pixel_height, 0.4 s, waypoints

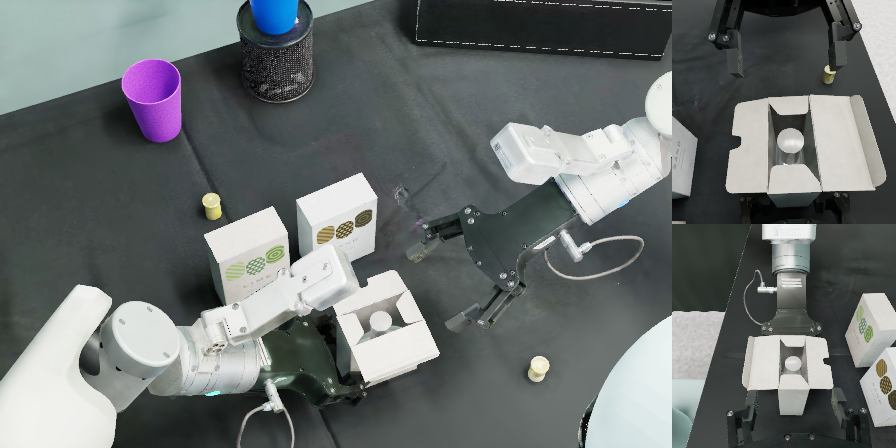R 95 832 458, -79 51 -33, -39 -1 92, 70. L 15 917 425, 71 64 30, 38 0 -92, 36. Camera 961, 0 85 53, 100 0 0

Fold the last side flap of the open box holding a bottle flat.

R435309093499501501500 L352358044500500500497
